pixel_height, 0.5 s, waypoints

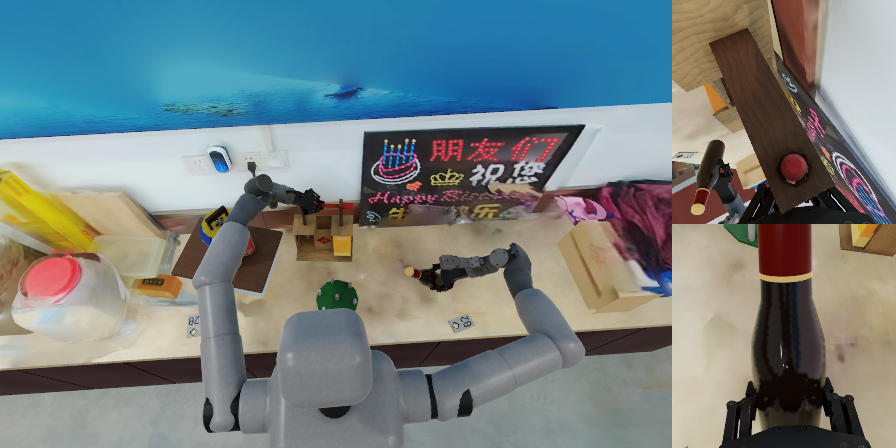R 321 1129 506, -69 72 8, -4 -15 99, 57. L -71 975 723, 70 68 23, 5 -36 93, 14. Camera 1249, -2 83 55, 100 2 0

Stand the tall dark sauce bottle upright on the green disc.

R400276132496522558459 L321205274500500500486
